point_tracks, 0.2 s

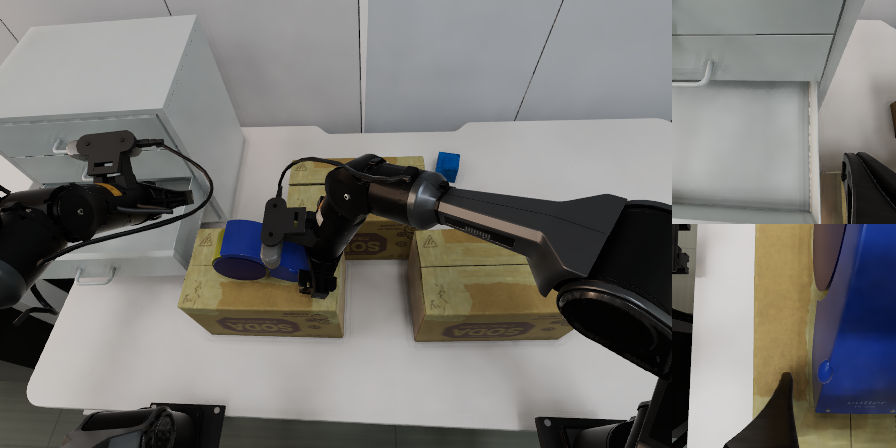R -43 65 591, -33 51 79, 3 -83 55, 75. L -274 -41 580, 5 -15 99, 99 -9 -6, 0. Camera 705, -8 -53 -84
0: (333.0, 226.6, 0.496)
1: (306.6, 292.8, 0.565)
2: (310.6, 239.4, 0.617)
10: (110.8, 205.7, 0.461)
11: (166.5, 197.0, 0.579)
12: (154.1, 198.3, 0.581)

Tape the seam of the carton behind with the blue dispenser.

0: (350.4, 228.7, 0.501)
1: (306.4, 289.7, 0.563)
2: (310.9, 235.4, 0.614)
